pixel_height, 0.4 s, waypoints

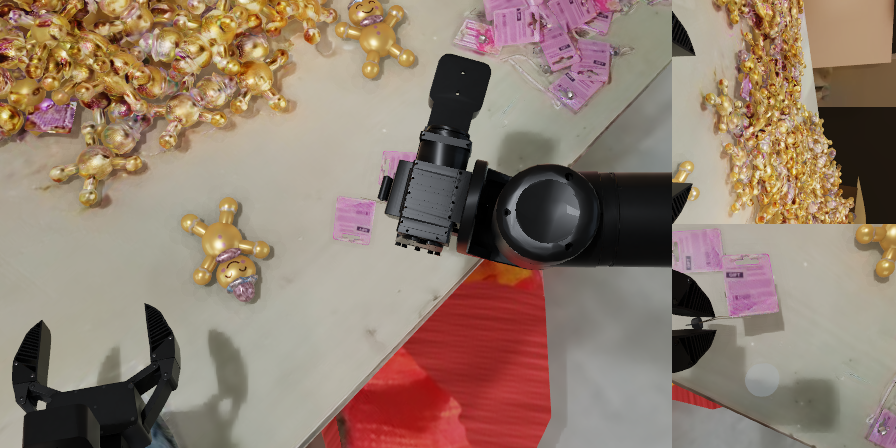R 101 855 332, 7 96 28, 97 1 -26, 10. L -229 780 204, -17 24 96, 99 1 17, 94. Camera 920, 0 94 35, 100 0 0

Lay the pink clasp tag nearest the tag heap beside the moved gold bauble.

R325248063500500500490
